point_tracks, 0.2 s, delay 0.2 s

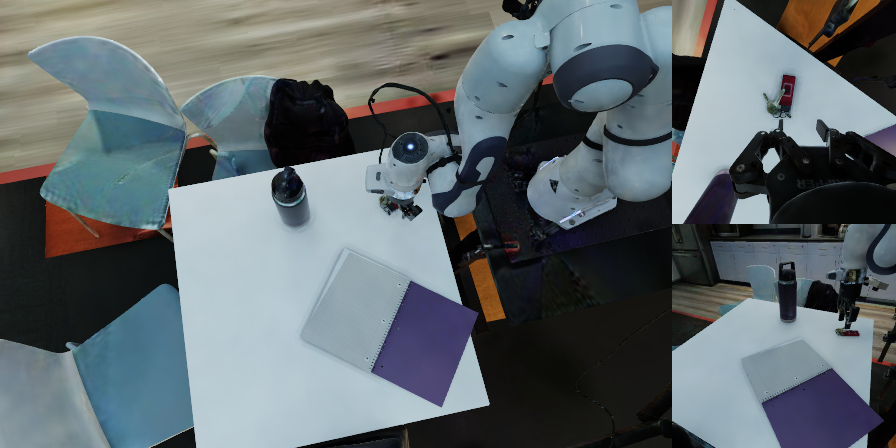R 166 -47 1224, 5 30 95, 65 71 -26, 61. Camera 1244, 0 -27 -96
0: (400.8, 190.6, 1.110)
1: (386.9, 196.5, 1.235)
2: (407.4, 217.3, 1.214)

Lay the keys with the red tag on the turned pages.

0: (415.0, 178.0, 1.128)
1: (399.8, 184.7, 1.252)
2: (416.7, 204.7, 1.234)
